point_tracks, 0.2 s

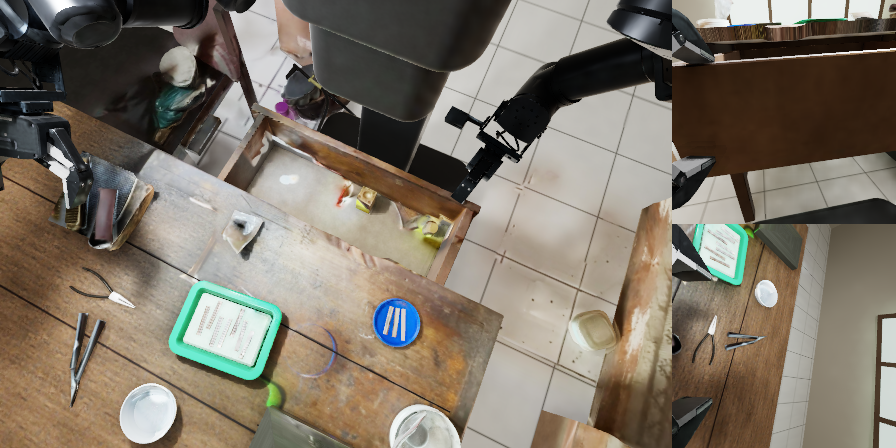R -392 -19 505, -13 94 33, -99 -15 5, 107. L 257 -47 835, -57 80 20, 28 -4 96, 92. Camera 691, 0 -30 -96
0: (22.6, 115.0, 0.465)
1: (82.0, 216.8, 0.502)
2: (-9.8, 202.3, 0.509)
10: (491.0, 156.1, 0.811)
11: (454.6, 202.7, 0.889)
12: (455.1, 202.0, 0.782)

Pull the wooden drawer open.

10: (503.4, 138.0, 0.817)
11: (465.7, 182.7, 0.903)
12: (463.4, 182.7, 0.804)
